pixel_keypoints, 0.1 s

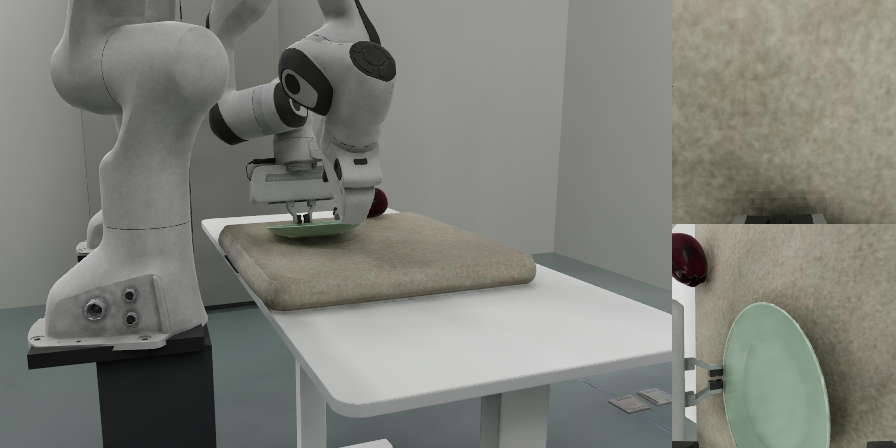R -5 -52 1068, -20 61 76, 23 79 -57, 71. L -68 -12 1262, 12 99 -10, 95 -8 30, 8. Camera 302, -1 -98 -19

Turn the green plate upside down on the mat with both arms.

R512381500491424501504488498 L462412501476498501460499500
